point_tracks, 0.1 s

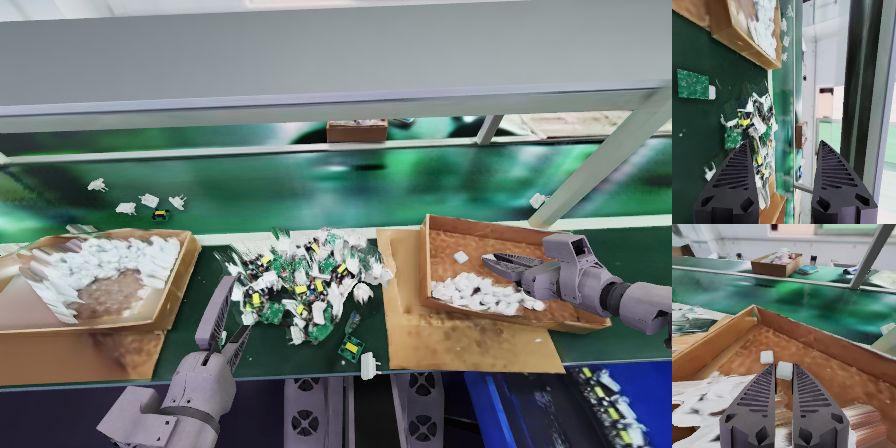R 403 92 655, -23 -12 97, 94 -28 19, 29. L -181 152 470, 3 -52 85, -2 -85 -52, 119. Camera 646, -2 -60 -80
0: (540.3, 274.2, 0.539)
1: (485.4, 262.9, 0.651)
2: (501.1, 257.0, 0.660)
10: (207.5, 373.3, 0.368)
11: (228.2, 278.8, 0.434)
12: (245.2, 330.9, 0.507)

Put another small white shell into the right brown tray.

0: (536.6, 273.3, 0.562)
1: (488.9, 260.4, 0.676)
2: (495.2, 258.0, 0.679)
